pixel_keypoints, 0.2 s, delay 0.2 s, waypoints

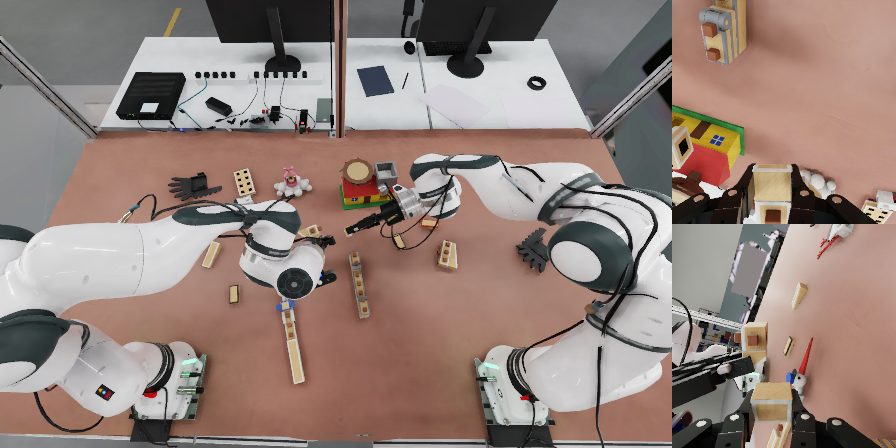R 48 21 946, -91 40 14, 17 6 98, 32. L -61 54 919, 6 -18 98, -93 36 12, 31. Camera 1046, -1 -44 -90

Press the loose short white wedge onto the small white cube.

R545486505510505519511506486 L495542516495530512501526517
